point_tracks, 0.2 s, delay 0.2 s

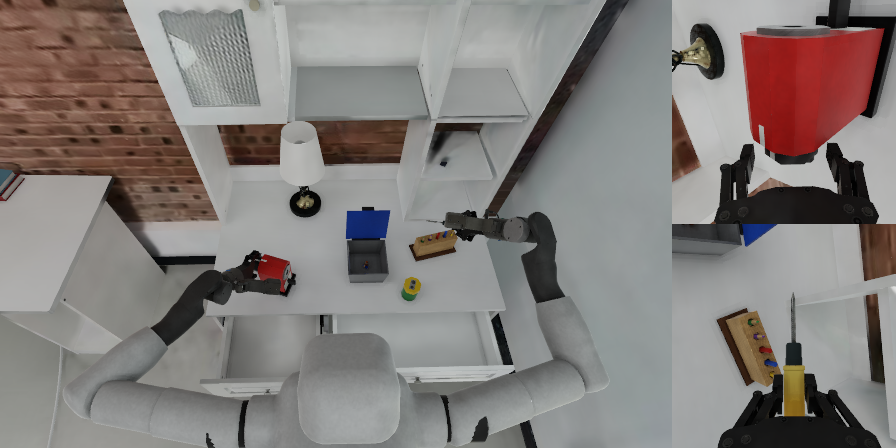R 368 2 1136, -34 -7 94, 12 -99 -3, 20. L -261 134 1209, 21 -14 97, -23 96 19, 67. Camera 1195, 1 -57 -82
0: (484.0, 227.5, 1.023)
1: (455.3, 230.9, 1.136)
2: (456.9, 218.1, 1.135)
10: (238.8, 275.2, 1.093)
11: (253.4, 277.6, 1.218)
12: (258.4, 252.7, 1.201)

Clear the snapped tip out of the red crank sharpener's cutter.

0: (484.0, 227.5, 1.023)
1: (455.7, 227.7, 1.136)
2: (456.5, 221.3, 1.135)
10: (241.1, 275.0, 1.106)
11: (255.4, 277.1, 1.231)
12: (260.3, 252.3, 1.214)
